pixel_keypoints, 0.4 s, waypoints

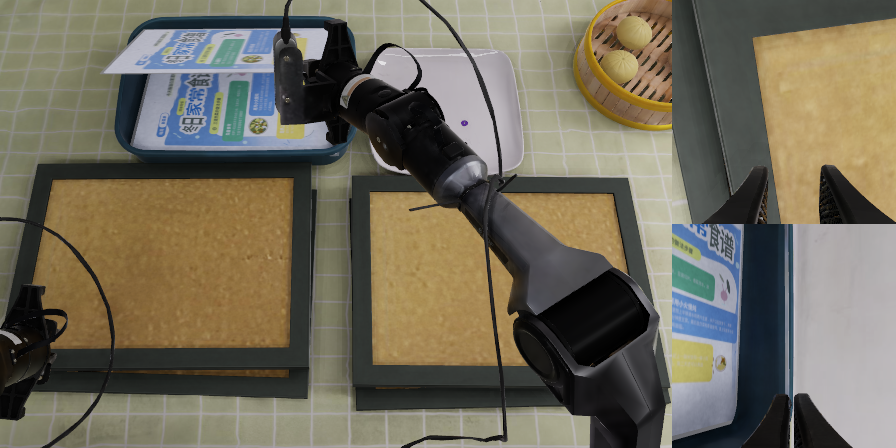R -34 -195 821, -47 -44 76, -1 -86 -51, 1. L -350 143 785, -9 6 99, 14 -99 7, 21. Camera 866, 0 -41 -91

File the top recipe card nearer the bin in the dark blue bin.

R520305503473271500473252502 L170699500214655500209700500
